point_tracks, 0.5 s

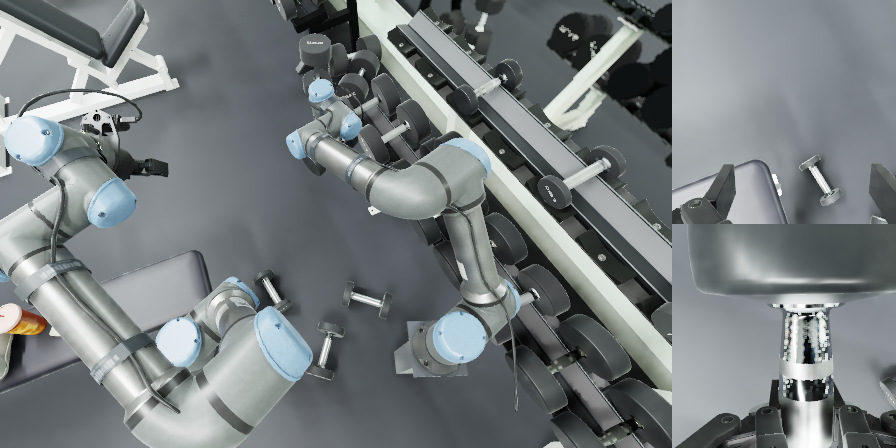R -21 -277 1239, 8 38 92, 69 64 -33, 29. L -466 -124 803, -1 1 100, 100 -6 1, 87. Camera 1574, 0 -47 -88
0: (327.2, 131.5, 1.129)
1: (326.1, 148.1, 1.248)
2: (335.0, 155.4, 1.231)
10: (115.5, 164.7, 0.683)
11: (169.9, 173.0, 0.803)
12: (126.5, 175.4, 0.803)

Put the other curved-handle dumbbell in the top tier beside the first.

0: (355.1, 95.6, 1.018)
1: (354.9, 118.5, 1.133)
2: (359.0, 121.6, 1.127)
10: (115.5, 164.7, 0.683)
11: (169.9, 173.0, 0.803)
12: (126.4, 175.4, 0.803)
